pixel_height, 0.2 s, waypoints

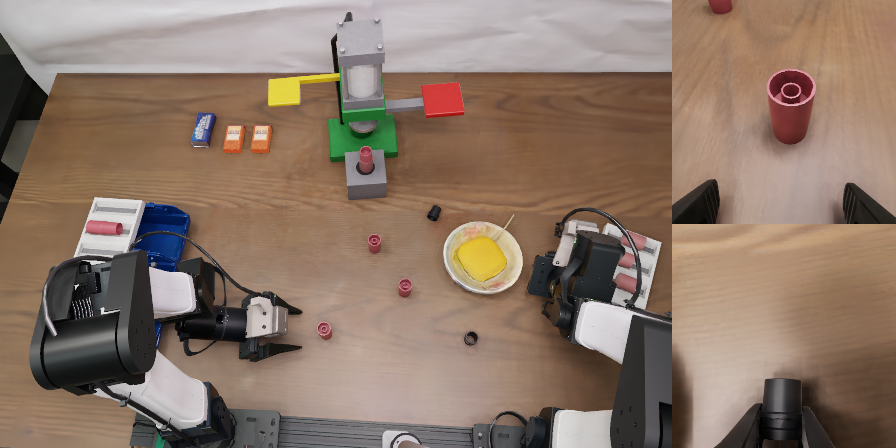R 323 836 294, 15 78 61, 97 0 -23, 19. L -137 833 186, 86 52 2, 3 0 -100, 58. Camera 856, -7 90 42, 100 8 0

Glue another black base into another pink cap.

R559247055511500497494 L295330024
